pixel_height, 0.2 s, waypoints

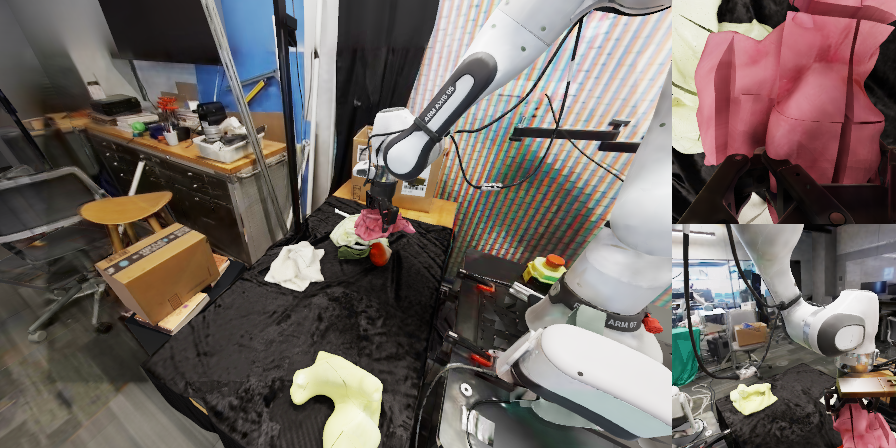R 146 454 651, 2 100 -2, 42 -2 -91, 64. Camera 616, 1 57 82, 100 -2 0

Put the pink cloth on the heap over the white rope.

R374230132502496501462
